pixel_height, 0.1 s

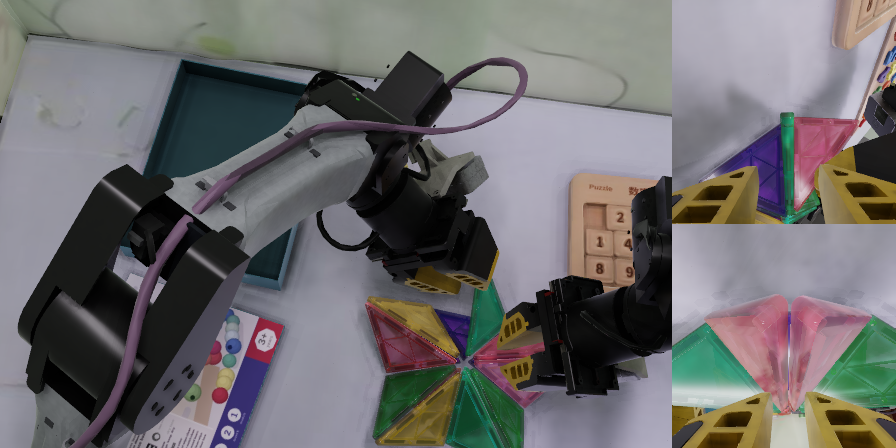R 161 764 160, -59 81 -5, 8 0 -100, 16. L 123 764 233, 63 66 -40, 69 -72 -10, 31. Camera 817, 0 94 35, 100 0 0

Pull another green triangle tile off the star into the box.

R512356053500500500501 L470287047501499500499
